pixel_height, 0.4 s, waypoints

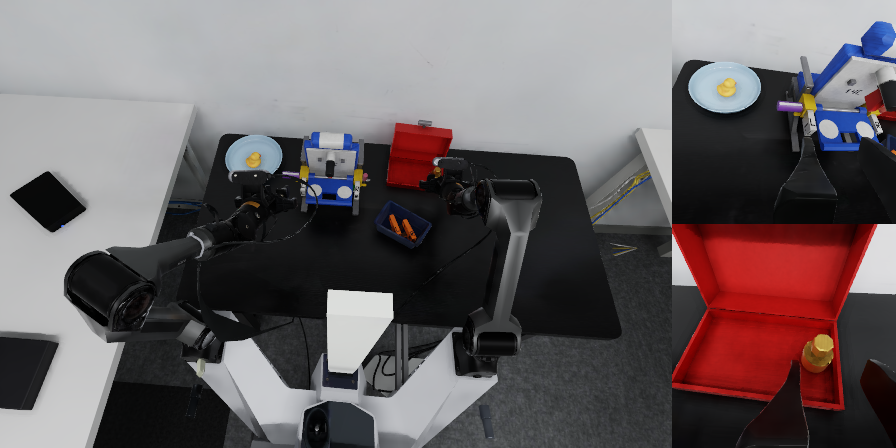R 329 922 647, 2 58 82, 100 0 -3, 49. L -129 757 485, 25 57 79, 97 -21 -15, 42. Camera 988, 2 89 46, 100 -2 0

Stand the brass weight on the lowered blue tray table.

R440175070502500499501 L276192238508505510501
